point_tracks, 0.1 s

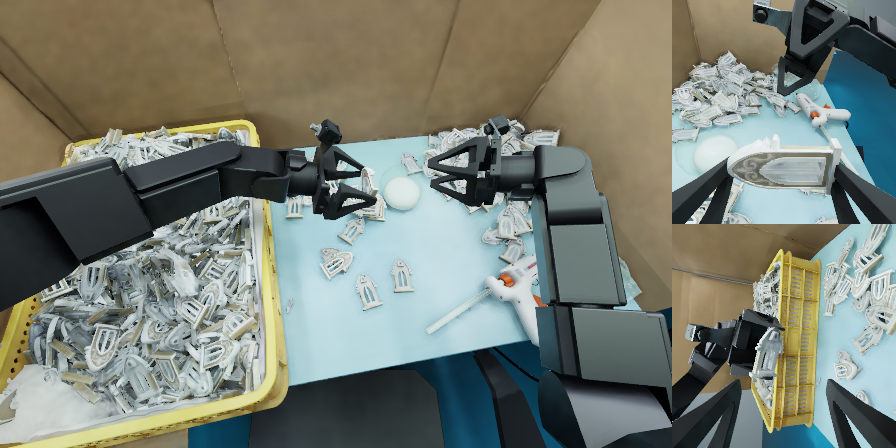R 169 -84 502, -92 -7 39, 34 36 87, 65. L 51 -67 520, 96 8 27, 12 76 -63, 72. Base. Camera 635, -1 -50 -86
0: (519.2, 174.2, 0.456)
1: (435.3, 160.3, 0.465)
2: (437.7, 186.0, 0.539)
10: (296.9, 177.5, 0.488)
11: (370.5, 204.7, 0.491)
12: (361.1, 168.6, 0.549)
base: (0.000, 0.000, 0.000)

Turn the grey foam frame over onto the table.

0: (513.1, 174.3, 0.458)
1: (431.5, 159.7, 0.456)
2: (430.5, 188.5, 0.531)
10: (298.0, 173.7, 0.488)
11: (371.8, 198.4, 0.481)
12: (367.0, 164.3, 0.530)
